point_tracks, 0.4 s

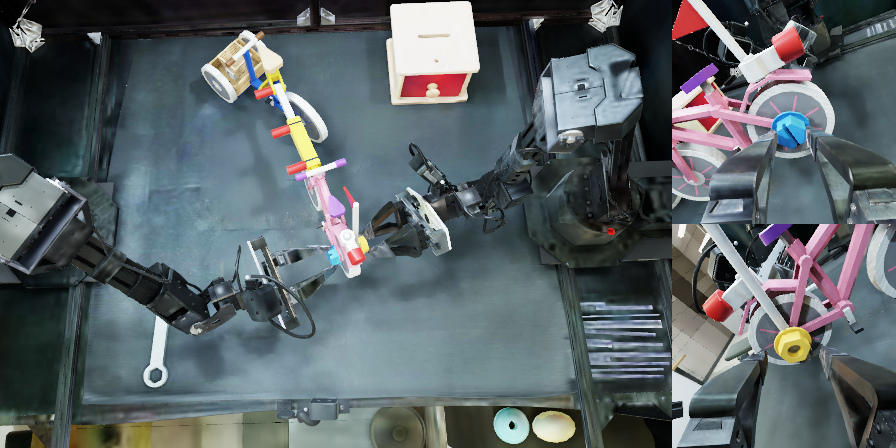R 55 31 850, -93 35 -11, -27 -47 84, 44. L -14 56 837, 92 -36 16, 35 93 11, 23. Camera 914, -1 -30 -95
0: (437.3, 217.1, 0.863)
1: (376.8, 253.1, 0.823)
2: (363.8, 233.3, 0.877)
10: (256.8, 287.7, 0.818)
11: (332.2, 271.4, 0.839)
12: (322.7, 246.5, 0.834)

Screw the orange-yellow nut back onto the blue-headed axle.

0: (437.4, 216.6, 0.860)
1: (377.8, 260.8, 0.840)
2: (362.7, 224.6, 0.853)
10: (256.8, 287.7, 0.818)
11: (329.6, 264.8, 0.838)
12: (325.3, 253.2, 0.835)
